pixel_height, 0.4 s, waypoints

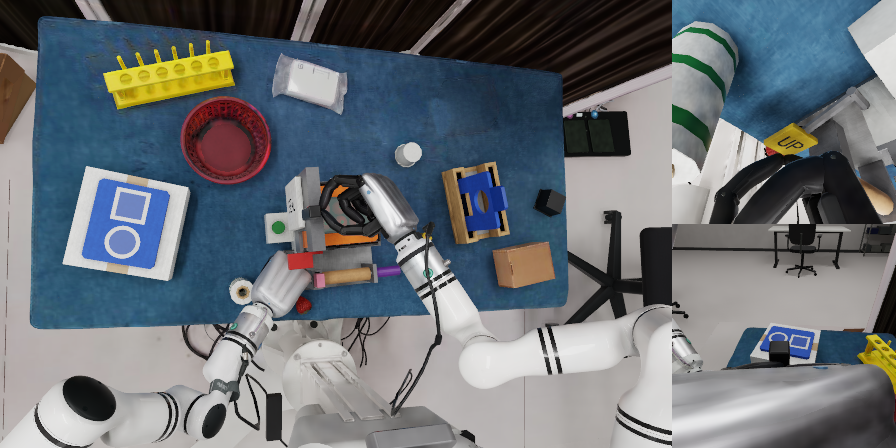R 147 658 65, -94 33 -9, -9 0 100, 0, tips -7 102 106, -27 105 139, -26 72 85, -38 80 64, -56 81 57. L 132 892 -69, 38 87 -32, 64 1 77, 0, tips 18 100 101, 46 109 131, 41 79 83, 54 82 67, 68 86 54. Camera 949, 25 97 6, 97 -25 0

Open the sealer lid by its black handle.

R310210292500500499500i500500500 L287287057500500500500t500500500i500500500
